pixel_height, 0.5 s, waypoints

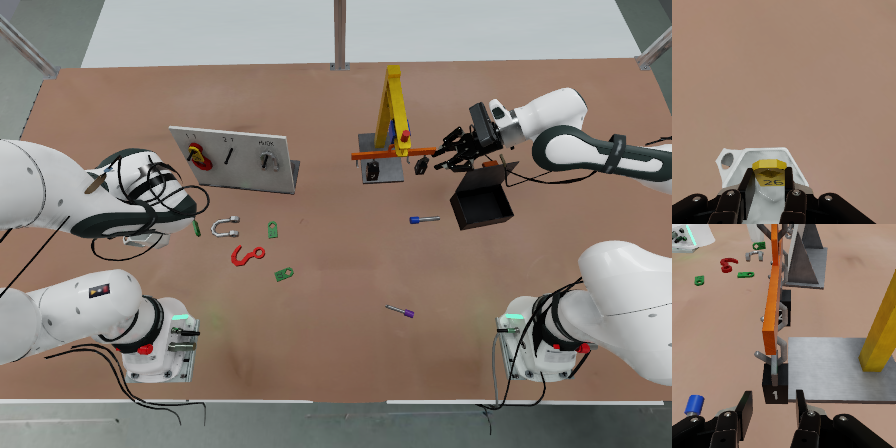R 293 793 503, -79 61 -7, -8 1 100, 41. L -572 790 314, -38 90 22, 55 3 83, 28. Camera 935, -1 93 36, 100 1 0

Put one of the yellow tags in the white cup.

R437160142500500500501 L144229096498500498476
